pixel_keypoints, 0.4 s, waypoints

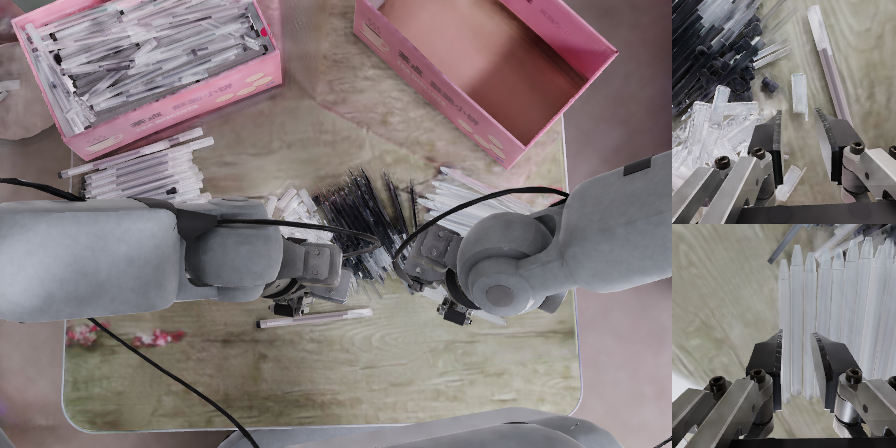R 150 87 1157, -1 16 99, 37 -92 15, 21. L -31 81 1161, 20 18 96, -14 98 -16, 21. Camera 1204, 0 -16 -99

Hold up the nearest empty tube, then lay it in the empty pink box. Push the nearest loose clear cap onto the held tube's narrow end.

R627609518609639517619600516 L465587522486624520490583519
